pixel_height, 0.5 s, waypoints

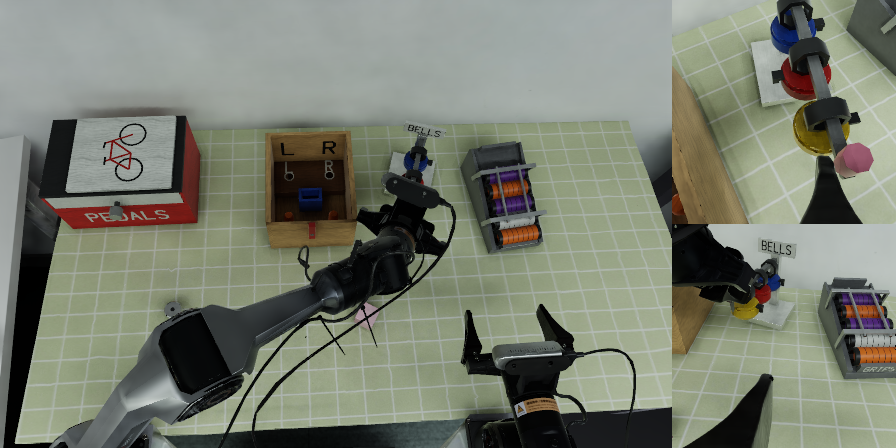R 281 733 187, -5 30 95, 99 -8 7, 100. L 152 771 364, 30 72 63, 90 0 -43, 39. Camera 909, 4 91 42, 100 -4 0

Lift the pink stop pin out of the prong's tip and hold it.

R505317176 L407216135500499500497
